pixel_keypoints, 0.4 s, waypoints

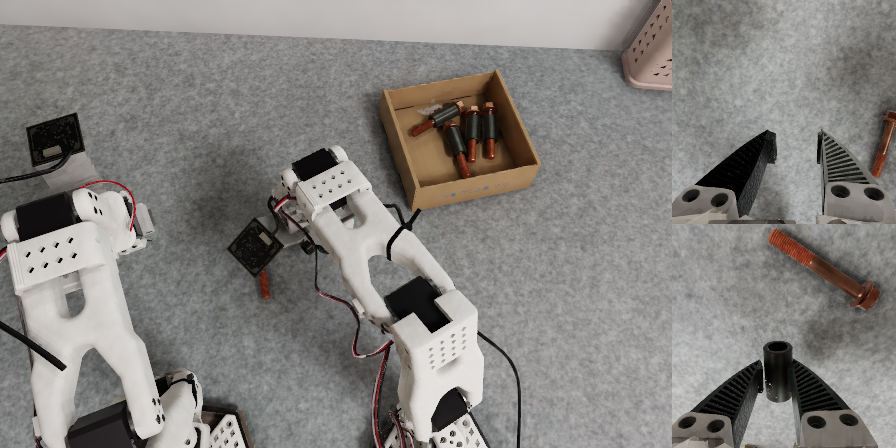R -25 10 554, -2 38 92, -69 -68 26, 17. L -193 11 471, -14 12 98, 92 -35 17, 27. Camera 557, 2 -40 -92

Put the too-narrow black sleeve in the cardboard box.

R516406478510491490504467484 L251495500323504501269533499
